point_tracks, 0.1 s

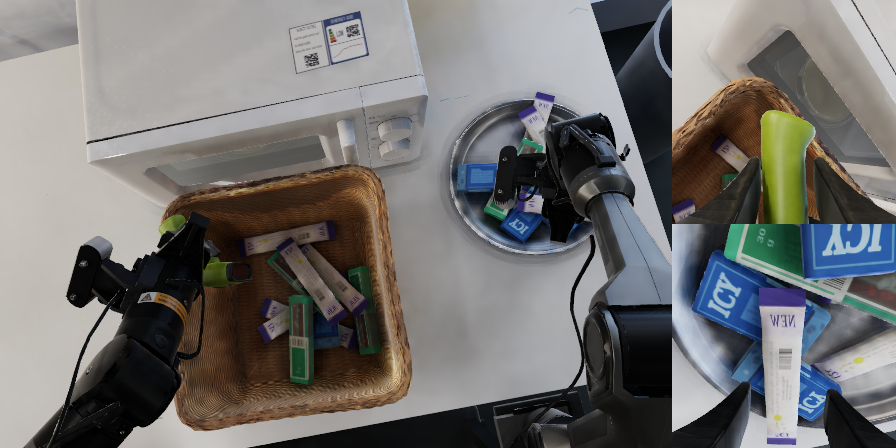R 334 -39 820, 32 22 92, 24 -96 15, 46. L -178 23 663, -1 -50 86, 47 -77 -44, 31. Camera 889, -10 -21 -97
0: (570.2, 172.2, 0.709)
1: (560.4, 219.2, 0.815)
2: (568.6, 176.3, 0.825)
10: (158.6, 307.4, 0.559)
11: (193.4, 226.8, 0.652)
12: (178.2, 259.3, 0.674)

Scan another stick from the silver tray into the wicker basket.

0: (564.4, 181.6, 0.734)
1: (559.1, 225.5, 0.838)
2: (564.0, 183.9, 0.849)
10: (158.4, 307.5, 0.559)
11: (188.6, 237.1, 0.658)
12: (182.7, 249.8, 0.667)
